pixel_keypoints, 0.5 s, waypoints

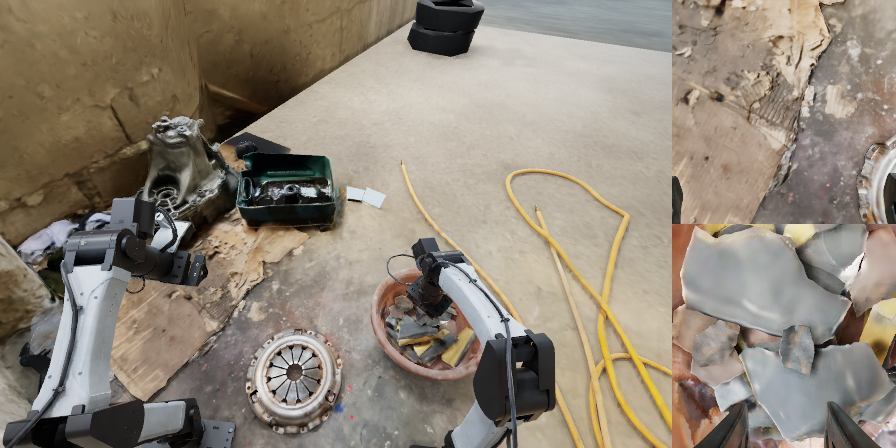R 245 236 827, 7 61 79, 65 57 -50, 39. L -353 106 679, 2 28 96, 99 11 -5, 98. Camera 882, 3 -68 -73

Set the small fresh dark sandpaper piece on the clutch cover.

R596599518578615516596641509 L316556500
